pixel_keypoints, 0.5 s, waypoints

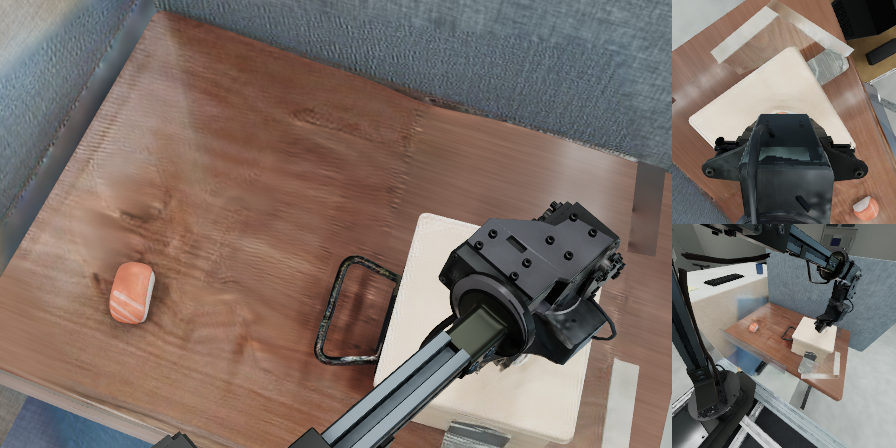R 132 80 639, 0 44 90, -77 57 -28, 31. Camera 767, 0 -42 -91

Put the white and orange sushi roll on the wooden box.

R720590539706658529663703536
